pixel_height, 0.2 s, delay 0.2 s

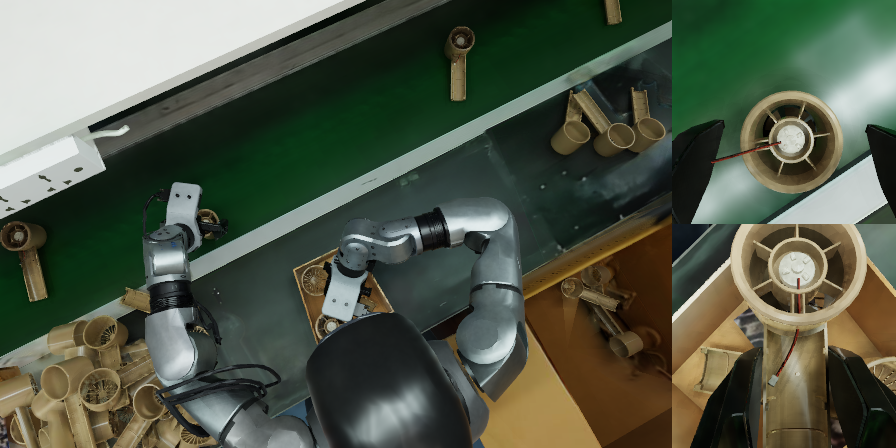R 13 758 39, -17 84 -52, -95 1 32, 33. L -253 774 198, 9 86 50, 99 -1 -15, 80. Camera 819, 1 97 24, 100 -1 0

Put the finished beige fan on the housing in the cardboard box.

R339302061500501501467 L205223040498501501501
